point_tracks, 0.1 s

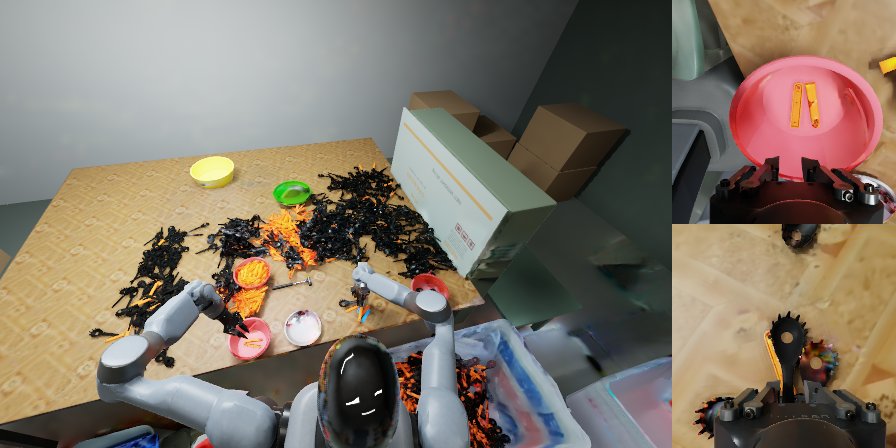R 114 373 1438, -2 53 85, 100 4 -1, 24. L -375 466 1183, 44 71 55, 11 -65 76, 23. Camera 1310, 3 -70 -71
0: (360.6, 289.3, 1.336)
1: (354.1, 296.9, 1.438)
2: (362.7, 297.3, 1.438)
10: (228.4, 319.7, 1.117)
11: (248.6, 330.0, 1.199)
12: (245.0, 339.8, 1.166)

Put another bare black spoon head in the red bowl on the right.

0: (360.5, 289.3, 1.336)
1: (354.1, 296.8, 1.439)
2: (362.6, 297.2, 1.438)
10: (228.4, 319.8, 1.117)
11: (248.6, 330.0, 1.200)
12: (245.0, 339.9, 1.166)
